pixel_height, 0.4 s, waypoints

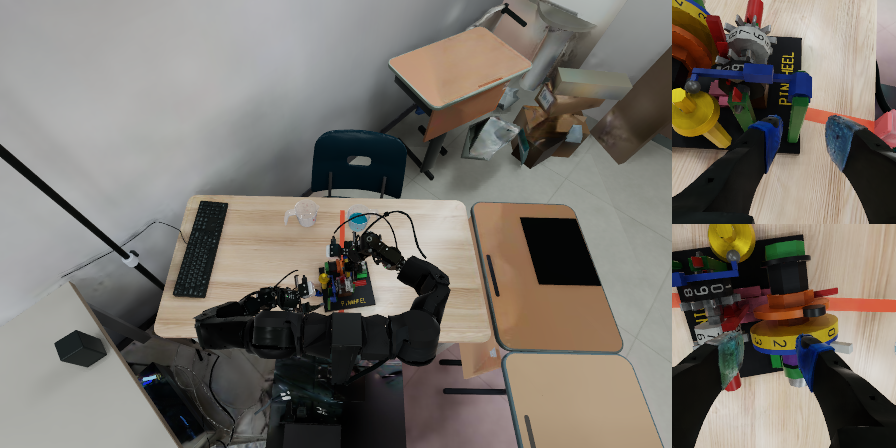R 51 1104 482, -34 94 9, 0 -10 100, 33. L -26 1140 364, 85 51 15, 18 -2 -98, 28. Camera 1268, 2 87 50, 100 -2 0

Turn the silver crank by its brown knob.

R368255161548488504501 L322300129500500500501
